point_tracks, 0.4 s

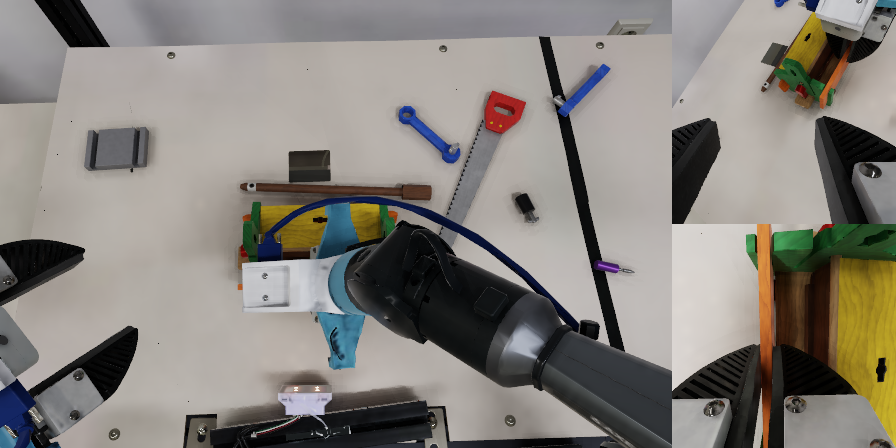R -24 73 563, -30 14 94, -3 -99 14, 7. L -203 64 395, 45 -36 81, 53 84 8, 66. Camera 619, 0 -34 -94
0: (348.6, 282.6, 0.450)
1: (316.1, 296.5, 0.561)
2: (315.6, 273.8, 0.565)
10: (-70.6, 394.6, 0.297)
11: (123.6, 342.4, 0.398)
12: (65.4, 257.7, 0.391)

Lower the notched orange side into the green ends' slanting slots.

0: (348.7, 282.4, 0.462)
1: (317.2, 293.3, 0.574)
2: (316.9, 276.8, 0.577)
10: (-70.6, 394.4, 0.297)
11: (123.4, 342.2, 0.398)
12: (65.6, 257.9, 0.391)
